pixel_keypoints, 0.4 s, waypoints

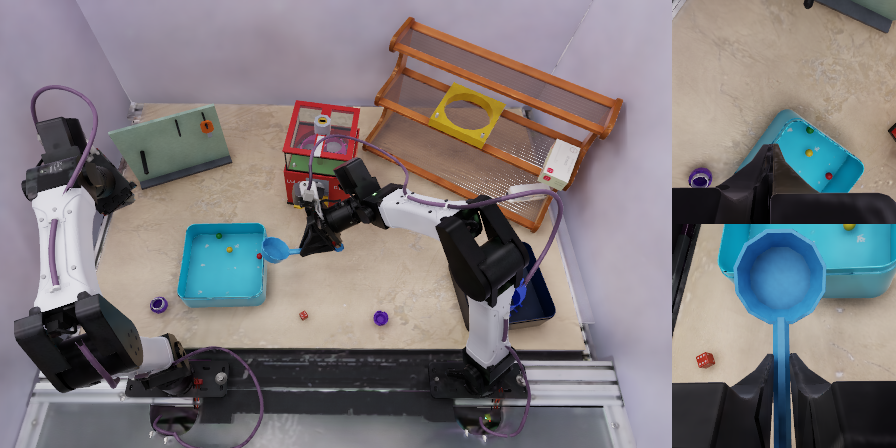R -72 52 961, -88 42 22, -16 -71 69, 12. L -414 -55 871, -18 -9 98, 76 -65 8, 0. Camera 963, 2 -48 -88

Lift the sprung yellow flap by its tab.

R524513546477549556476537542 L273462500297454500289464500
